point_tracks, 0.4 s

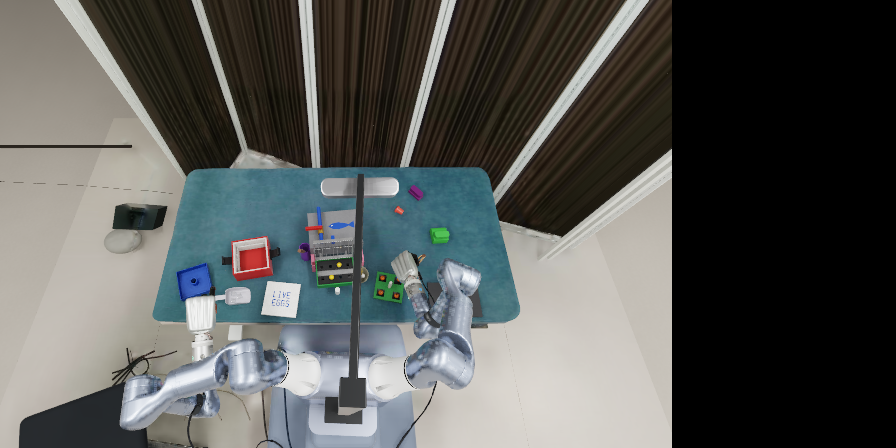R 277 169 1350, 25 34 91, -51 -75 42, 21, tips -20 99 104, -39 118 131, -34 78 77, -48 82 65, -65 81 58. L -388 236 1143, 1 -20 98, -1 -98 -20, 36, tips -5 97 119, 12 123 147, 13 81 72, 32 79 72, 49 80 66. Camera 1347, 0 -48 -88
0: (408.1, 261.3, 1.241)
1: (413.4, 273.6, 1.342)
2: (406.9, 264.8, 1.359)
3: (-0.020, 0.099, 0.104)
4: (-0.039, 0.118, 0.131)
5: (-0.034, 0.078, 0.077)
6: (-0.048, 0.082, 0.065)
7: (-0.065, 0.081, 0.058)
10: (199.0, 315.6, 1.026)
11: (212.6, 290.3, 1.138)
12: (213.9, 306.8, 1.149)
13: (-0.005, 0.097, 0.119)
14: (0.012, 0.123, 0.147)
15: (0.013, 0.081, 0.072)
16: (0.032, 0.079, 0.072)
17: (0.049, 0.080, 0.066)

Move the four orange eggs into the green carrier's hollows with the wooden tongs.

0: (407.0, 263.1, 1.254)
1: (411.2, 273.8, 1.358)
2: (407.0, 268.0, 1.369)
10: (199.0, 315.6, 1.026)
11: (212.6, 289.7, 1.137)
12: (214.1, 307.4, 1.149)
